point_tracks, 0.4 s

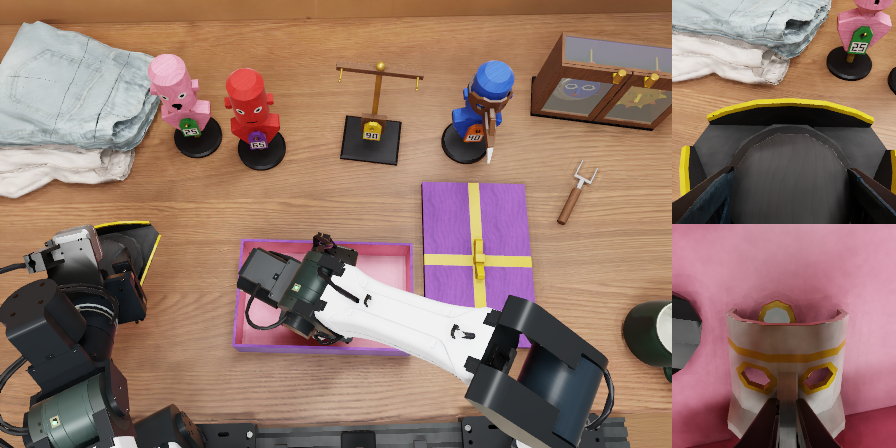R -18 135 842, 3 24 97, 96 25 -9, 9. L -294 47 721, -18 -57 80, 98 -21 7, 52. Camera 899, 0 -33 -94
0: (319.4, 307.5, 0.726)
1: (314.8, 312.4, 0.843)
2: (333.3, 317.6, 0.841)
10: (88.8, 328.7, 0.625)
11: (133.3, 255.1, 0.723)
12: (76.9, 267.2, 0.719)

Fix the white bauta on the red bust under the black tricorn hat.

0: (314.3, 295.4, 0.657)
1: (309.9, 301.4, 0.774)
2: (323.9, 305.4, 0.773)
10: (89.0, 328.7, 0.625)
11: (117.5, 258.5, 0.722)
12: (93.2, 263.7, 0.720)
